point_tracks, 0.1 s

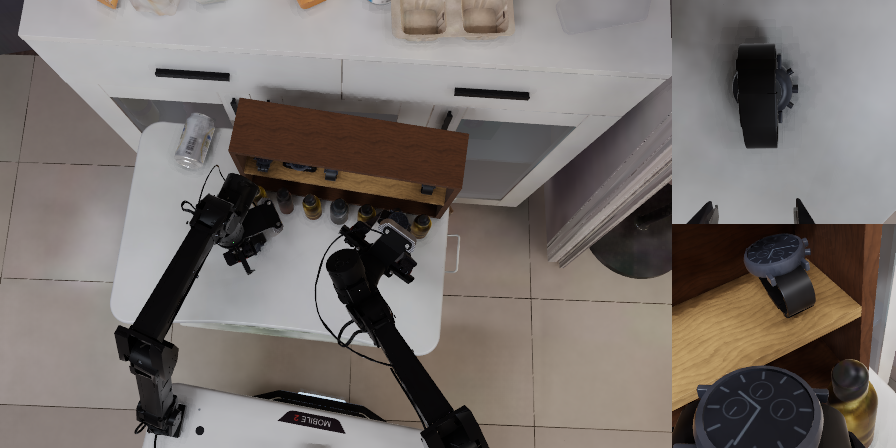R 112 7 1268, 44 -68 58, 79 60 11, 70. L -207 36 1309, -1 20 98, 44 88 -18, 35. Camera 1394, 0 -22 -98
0: (367.6, 271.3, 1.198)
1: (374.7, 213.7, 1.262)
2: (410.0, 241.0, 1.273)
10: (226.3, 230.2, 1.191)
11: (241.1, 253.5, 1.304)
12: (229.9, 229.7, 1.314)

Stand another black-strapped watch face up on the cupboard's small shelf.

0: (371.3, 268.9, 1.193)
1: (380.9, 212.8, 1.250)
2: (402.6, 224.3, 1.255)
10: (226.3, 230.1, 1.191)
11: (241.1, 253.6, 1.303)
12: (229.8, 229.3, 1.313)
